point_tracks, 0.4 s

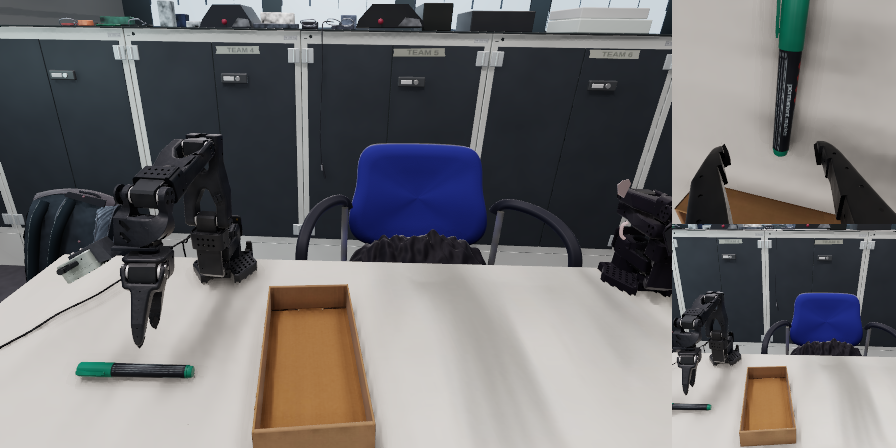R -224 122 506, -5 98 18, -10 -18 98, 45. Camera 387, 1 -91 -41
0: (145.9, 227.7, 0.485)
1: (139.7, 337.6, 0.475)
2: (157.9, 314.9, 0.538)

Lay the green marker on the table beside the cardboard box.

0: (128.6, 240.6, 0.464)
1: (130.1, 349.1, 0.473)
2: (147.7, 325.3, 0.523)
